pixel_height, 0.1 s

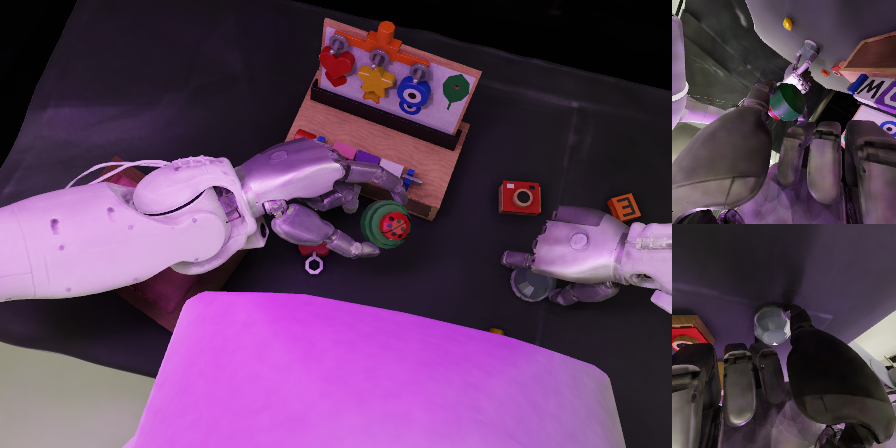R 274 777 153, 2 100 1, 74 -1 -67, 52, tips -54 -65 201, -52 -129 200, -26 -77 97, -6 -78 92, 12 -86 82. L 51 642 186, 78 53 -34, 47 -14 87, 52, tips -52 67 197, -52 133 198, -27 81 94, -5 83 90, 13 89 80. Camera 794, 0 96 28, 100 0 0

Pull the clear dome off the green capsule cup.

R539276017500500500463t500500500i500500500 L380225152500500500455t500500500m500500500
